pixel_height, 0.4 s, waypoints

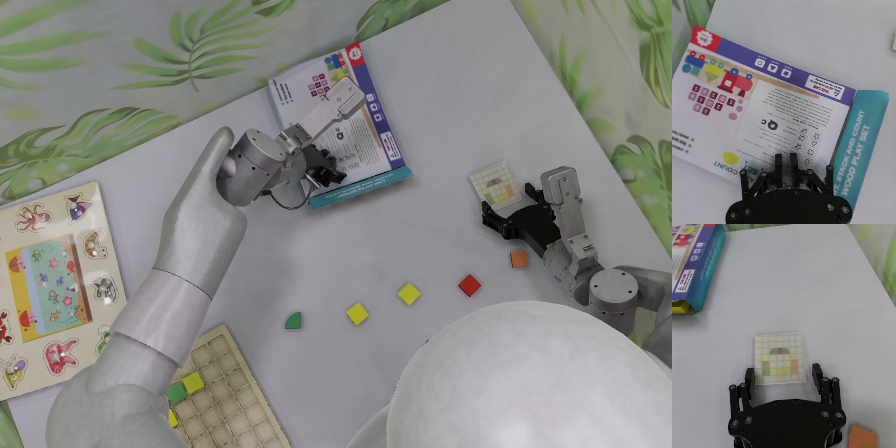R 274 1105 330, -35 58 74, 91 4 40, 70. L -16 1073 389, 37 85 37, 70 1 -71, 9. Camera 1124, 0 97 26, 100 0 0

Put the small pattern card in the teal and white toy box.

R509202014500500500501 L324165041497499501501
